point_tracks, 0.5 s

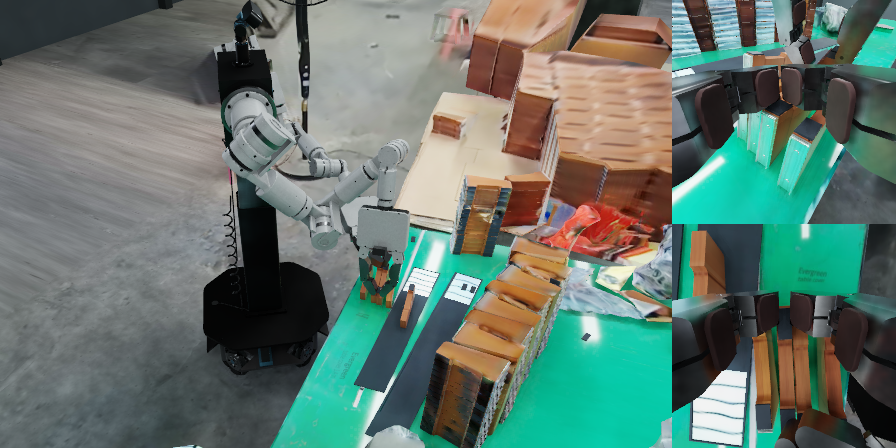R 135 221 1894, -5 95 31, -95 -14 28, 16. L 157 134 1969, 32 77 -56, -93 14 -34, 13. Base. Camera 1313, 0 -83 -56
0: (381.1, 258.3, 1.857)
1: (383.8, 294.4, 1.889)
2: (372.7, 292.3, 1.899)
10: (370.9, 236.2, 2.037)
11: (379.1, 265.2, 1.964)
12: (388.0, 263.6, 1.975)
base: (0.000, 0.000, 0.000)

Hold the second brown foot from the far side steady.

0: (381.1, 258.7, 1.855)
1: (383.8, 294.8, 1.887)
2: (372.8, 292.8, 1.897)
10: (370.4, 236.1, 2.037)
11: (378.6, 265.1, 1.964)
12: (387.3, 263.5, 1.975)
